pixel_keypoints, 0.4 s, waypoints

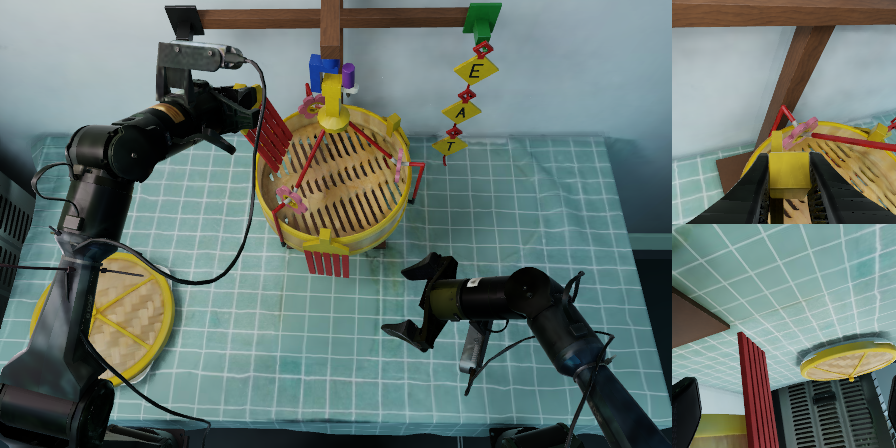R 101 120 778, -67 14 73, -38 77 -51, 93. L -127 -172 672, 44 -46 77, 90 22 -38, 17. Camera 949, -1 -41 -91

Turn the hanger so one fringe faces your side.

R631611500576568502552665499 L365333629420316631408305614
